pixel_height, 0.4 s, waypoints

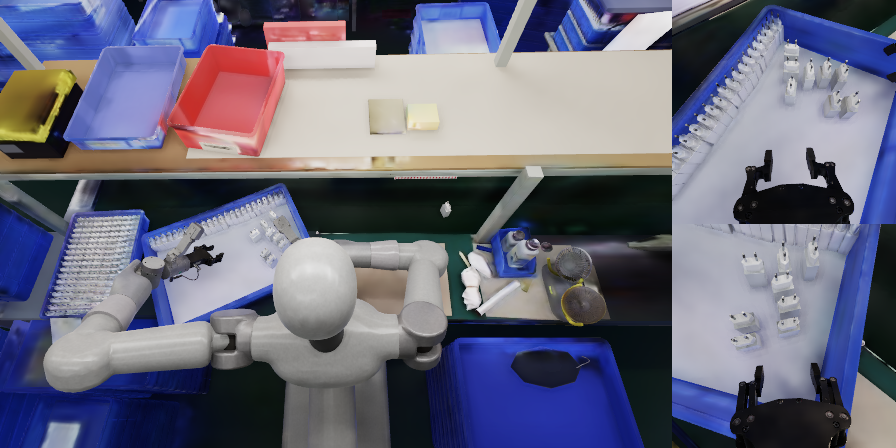R -192 1198 516, -39 82 42, 75 1 66, 57. L -458 1159 500, 41 71 57, 81 0 -58, 42. Camera 1313, -2 89 46, 100 2 0

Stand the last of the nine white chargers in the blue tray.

R332237113497548504501 L215252154500500500501
